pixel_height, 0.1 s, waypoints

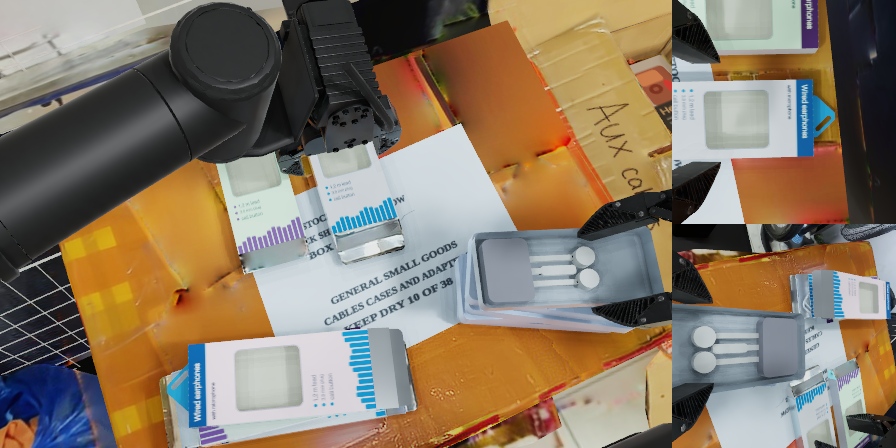R 251 588 177, -66 75 -2, -5 -2 100, 71. L 2 649 330, 2 99 17, 96 -6 26, 87. Camera 698, 0 94 35, 100 0 0

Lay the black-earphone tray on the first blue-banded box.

R571248139516490511459 L329160078504504483499
